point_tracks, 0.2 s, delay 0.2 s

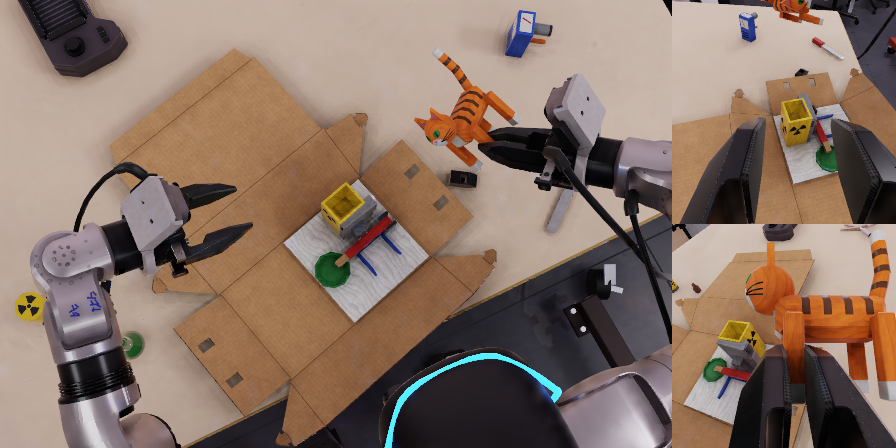R 164 -86 781, -88 -21 43, 43 -76 49, 11. L -103 -14 743, 85 -31 42, 43 88 -22, 38. Camera 918, 0 -22 -98
0: (607.9, 163.4, 0.729)
1: (486.1, 153.6, 0.774)
2: (495.4, 133.2, 0.789)
10: (117.3, 248.2, 0.692)
11: (245.1, 235.5, 0.736)
12: (222.3, 185.1, 0.750)

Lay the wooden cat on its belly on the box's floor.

0: (566.8, 174.8, 0.749)
1: (447.3, 180.0, 0.771)
2: (448.7, 163.8, 0.780)
10: (117.0, 248.7, 0.690)
11: (244.9, 234.4, 0.734)
12: (222.0, 184.7, 0.746)
